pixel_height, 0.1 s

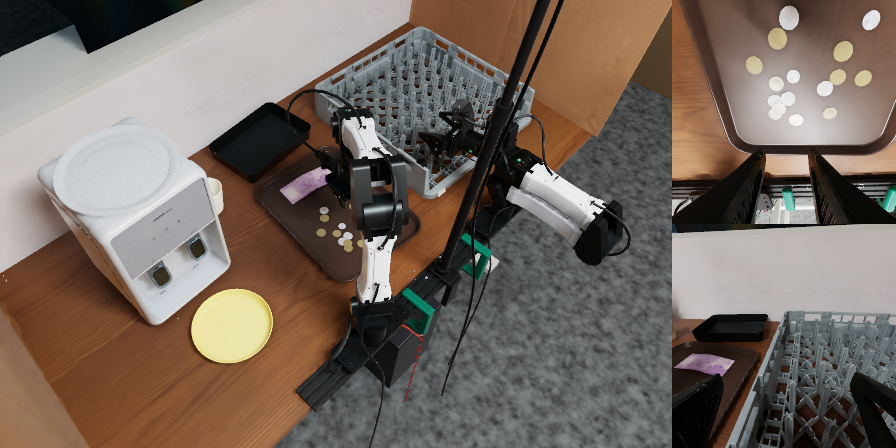R 259 946 1023, -78 8 63, 63 2 78, 93. L 39 991 810, -1 100 -3, 80 3 60, 32. Camera 1134, 1 80 60, 100 -1 0

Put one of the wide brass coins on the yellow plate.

R433126188 L350198145501501499499
